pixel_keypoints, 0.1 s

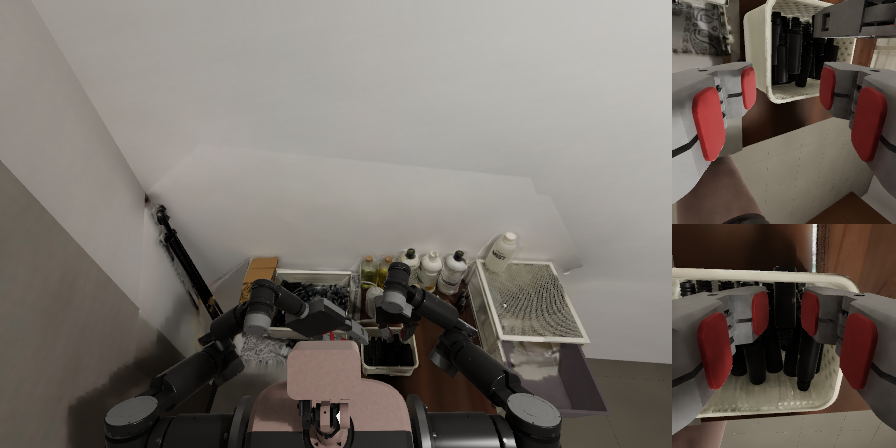R 220 407 1172, 12 68 72, 99 -8 -9, 35. L 61 388 1063, 58 55 60, 81 -39 -43, 65. Camera 1223, -2 -69 -73

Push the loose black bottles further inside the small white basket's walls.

R562645502552668502570667501 L497657500528672502509680498
